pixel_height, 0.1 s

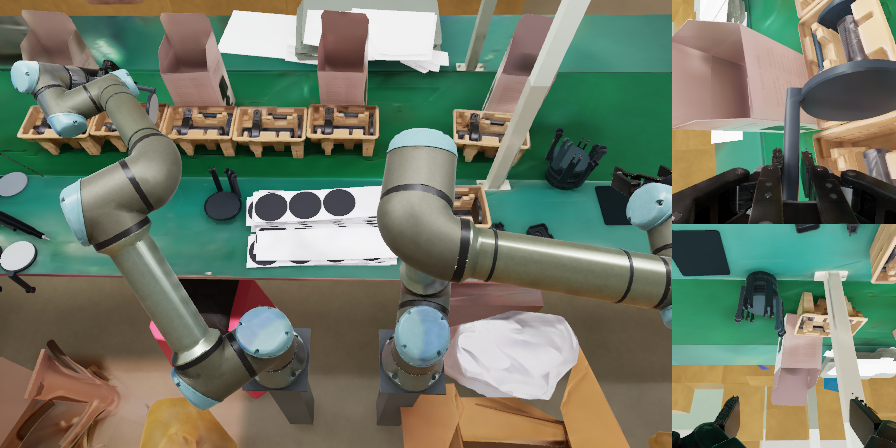R 609 793 603, 2 53 85, -100 1 1, 88. L -628 972 1071, 41 67 62, -16 72 -68, 18. Camera 1217, -2 86 52, 100 2 0

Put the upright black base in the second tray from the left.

L132084228499500487482
